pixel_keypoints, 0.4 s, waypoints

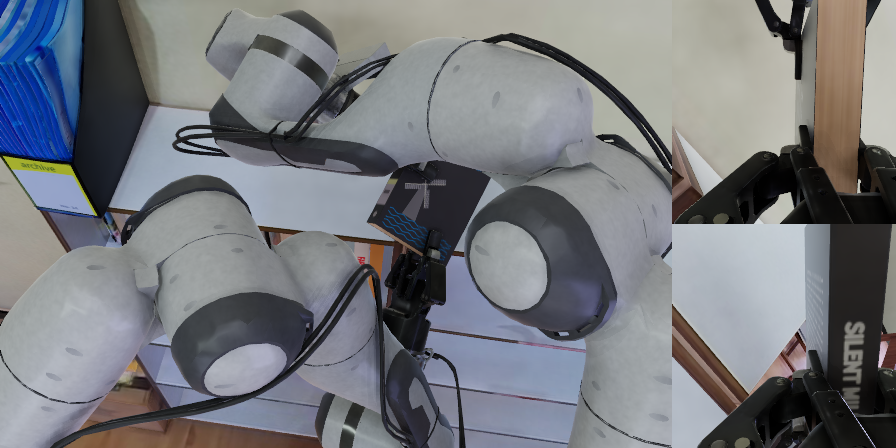R 125 -76 972, 79 47 40, 40 11 -91, 29. L 135 21 985, 27 -96 2, 41 9 -91, 29. Camera 1210, 0 -55 -84

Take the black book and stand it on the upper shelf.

R521364499583428485590429511 L568637502594520515587518489
